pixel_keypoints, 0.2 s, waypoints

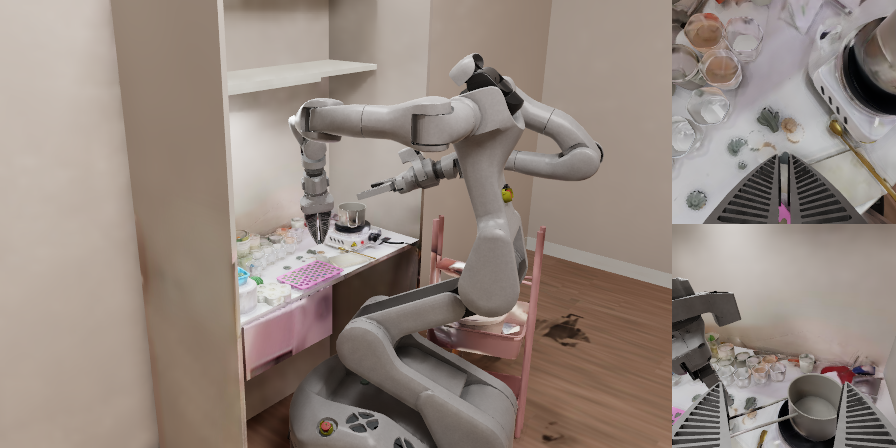R 100 -105 2127, -86 24 46, 38 -29 88, 119. L -54 48 2107, 5 85 53, 97 -16 17, 8. Camera 836, 0 -94 -34

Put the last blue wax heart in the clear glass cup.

R565436500525459502538444498 L475471490480519490474522490
